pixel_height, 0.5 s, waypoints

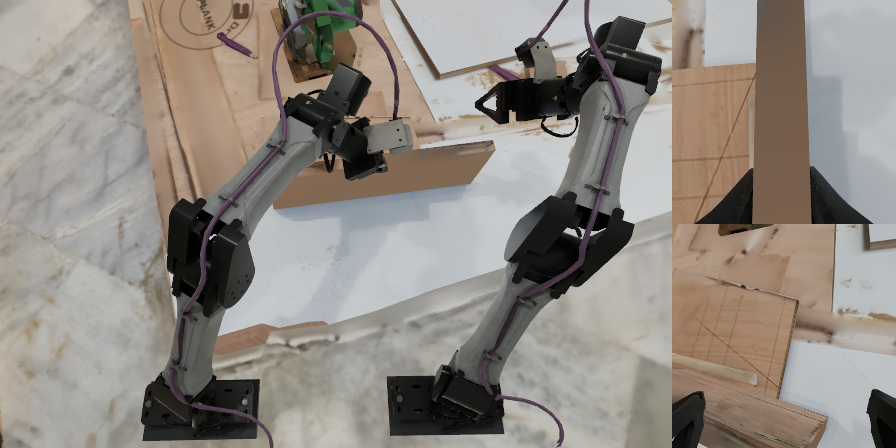R 296 591 500, -49 70 52, 86 32 39, 86. L 80 669 419, 58 80 14, 14 8 -99, 22. Camera 829, -1 92 40, 100 1 0

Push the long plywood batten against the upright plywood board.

R464122207504462489495 L374197161518496507478
